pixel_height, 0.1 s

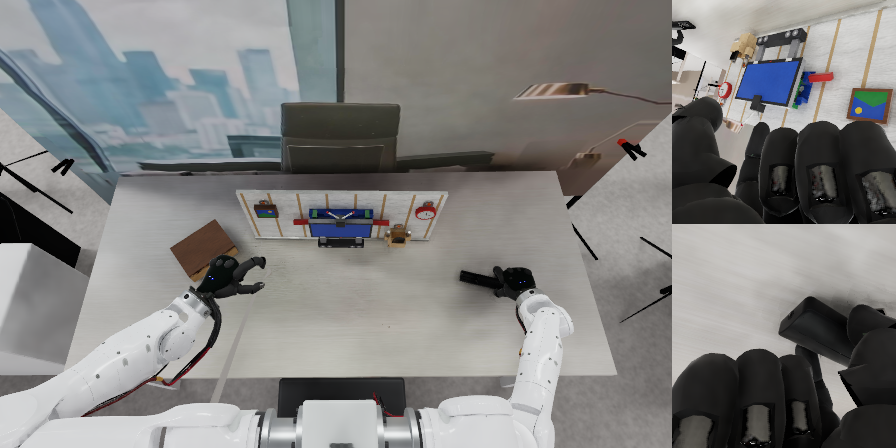R 491 1221 404, -33 94 11, -28 1 -96, 32, tips -21 -125 195, -12 -167 195, -19 -118 105, -9 -115 98, 5 -116 88. L -204 954 342, 85 52 6, 3 -15 99, 32, tips -23 135 201, -15 170 194, -13 122 113, 1 121 103, 13 122 91. Camera 1233, -1 89 45, 100 2 0

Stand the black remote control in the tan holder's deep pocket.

R499284012500500500468t500500500m500500500 L261275279500500500501t501500500i500500500r500500500l500500500
